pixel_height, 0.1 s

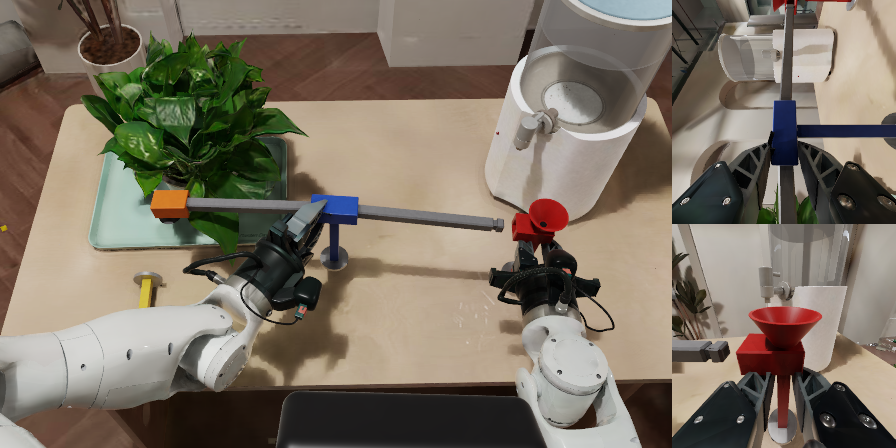R 293 818 519, 8 24 97, 100 4 -9, 14. L -25 775 544, 57 0 82, -1 100 1, 26. Camera 965, 0 83 56, 100 0 0

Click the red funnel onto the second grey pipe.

R532241148500500500486 L319212190500500500474
